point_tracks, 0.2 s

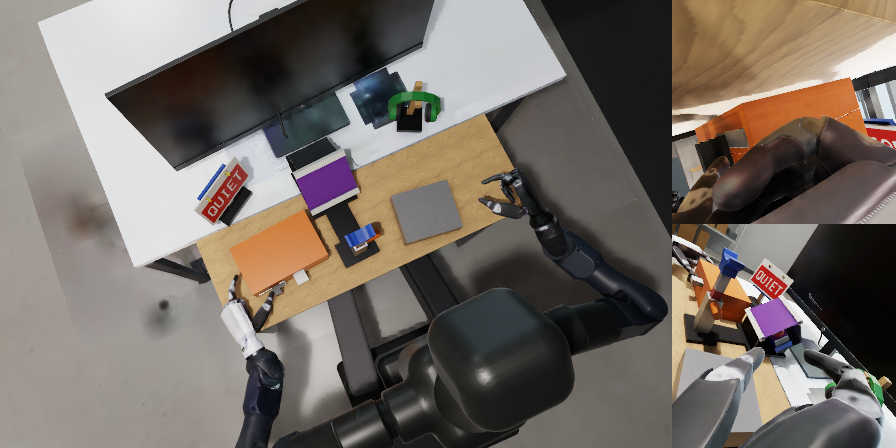R 337 -75 1278, -99 -8 10, 4 -93 -37, 33, tips 16 91 171, 17 140 186, 0 92 117, -19 97 120, -36 104 117. L -208 158 1402, 32 -82 47, -86 -46 -21, 85, tips -8 72 167, -6 170 175, 10 97 113, 24 100 112, 41 104 109. Camera 1456, 0 -20 -98
0: (537.2, 195.3, 1.266)
1: (481.8, 201.9, 1.287)
2: (485.1, 180.1, 1.268)
3: (0.016, 0.091, 0.171)
4: (0.017, 0.140, 0.186)
5: (0.000, 0.092, 0.117)
6: (-0.019, 0.097, 0.120)
7: (-0.036, 0.104, 0.117)
10: (233.6, 330.6, 1.345)
11: (234.2, 278.0, 1.391)
12: (271.6, 296.1, 1.413)
13: (-0.008, 0.072, 0.167)
14: (-0.006, 0.170, 0.175)
15: (0.010, 0.097, 0.113)
16: (0.024, 0.100, 0.112)
17: (0.041, 0.104, 0.109)

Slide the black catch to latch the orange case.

0: (537.3, 195.3, 1.266)
1: (480.4, 211.1, 1.296)
2: (486.6, 170.5, 1.259)
3: (0.017, 0.078, 0.174)
4: (0.018, 0.159, 0.187)
10: (228.0, 337.8, 1.335)
11: (228.3, 283.9, 1.379)
12: (267.8, 303.3, 1.402)
13: (-0.007, 0.072, 0.167)
14: (-0.006, 0.169, 0.175)
